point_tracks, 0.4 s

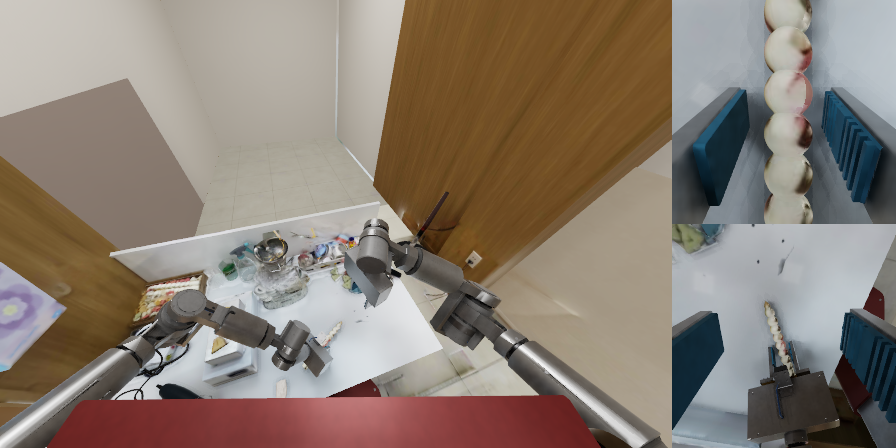R 79 226 596, -1 71 70, 53 60 -60, 62. L -52 463 721, 27 43 86, 74 48 -47, 39. Base. Camera 855, 1 -72 -70
0: (365.5, 275.4, 0.512)
1: (353.4, 285.0, 0.621)
2: (369.2, 306.2, 0.572)
10: (310.3, 349.2, 0.617)
11: (327.9, 350.7, 0.707)
12: (317.1, 338.7, 0.735)
base: (0.000, 0.000, 0.000)

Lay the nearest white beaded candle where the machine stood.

0: (365.5, 275.3, 0.512)
1: (353.4, 284.9, 0.621)
2: (369.3, 306.3, 0.572)
10: (310.2, 350.3, 0.604)
11: (328.1, 352.1, 0.694)
12: (317.3, 339.7, 0.721)
